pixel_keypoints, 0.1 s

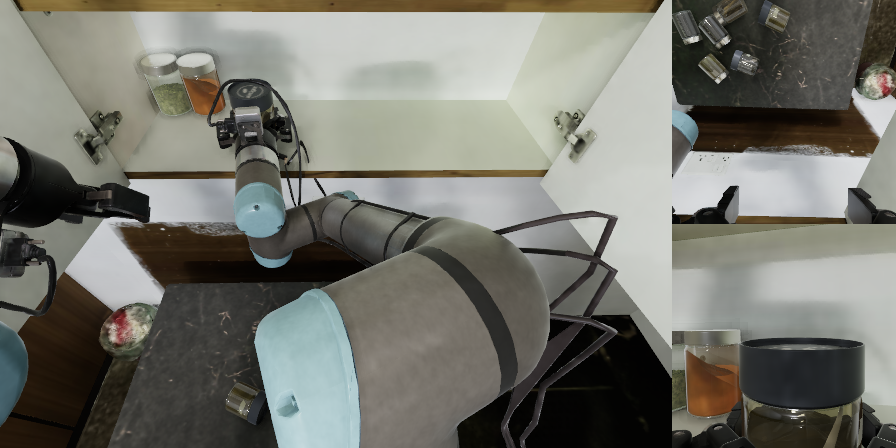R -175 -239 674, -19 -73 65, 98 -13 15, 85. L -310 -12 438, -2 18 98, -100 2 -2, 87. Camera 1115, 1 -65 -76

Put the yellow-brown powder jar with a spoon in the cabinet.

R421383502400338505439334500 L201451500240488500321486500
